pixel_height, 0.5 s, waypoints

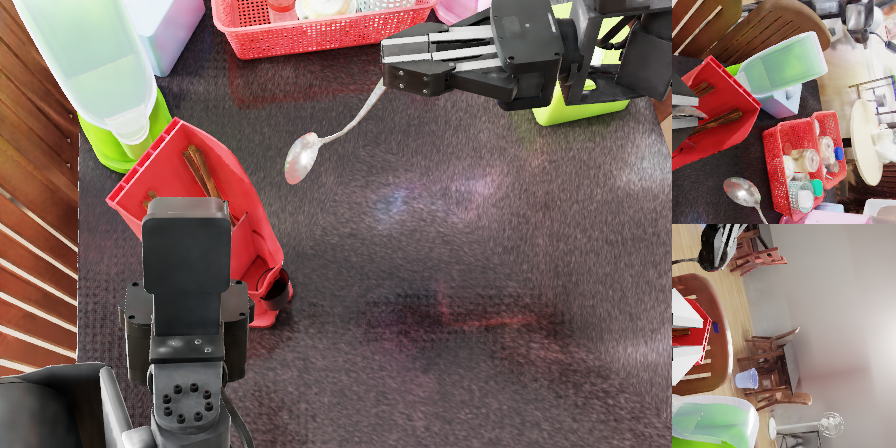R 52 502 359, -100 7 -6, -4 18 98, 14. L -115 541 211, -16 55 82, 98 18 8, 9. Camera 888, 0 92 40, 100 0 0

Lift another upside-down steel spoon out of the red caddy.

R438038370491501509486 L227192348500501500491
